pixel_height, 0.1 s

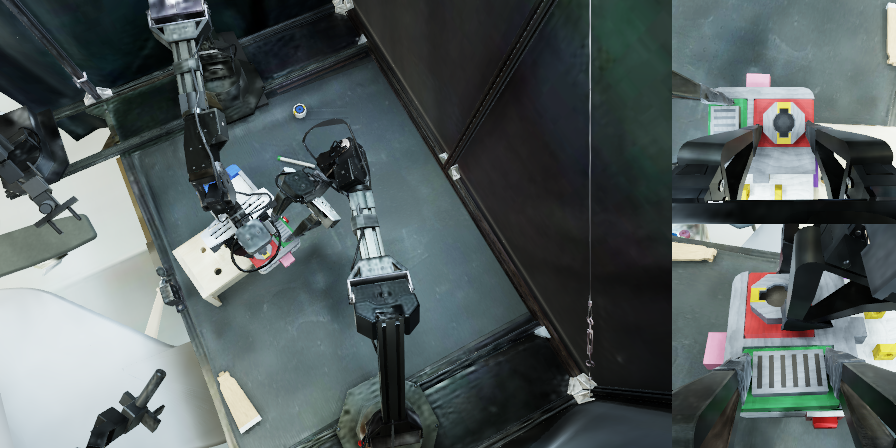R -112 863 259, -66 46 -59, -67 1 74, 43. L -157 863 225, 28 89 -36, -76 -3 -65, 40. Camera 1037, 0 95 30, 100 0 0

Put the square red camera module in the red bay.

R282230174499500499457 L263244173502499499460
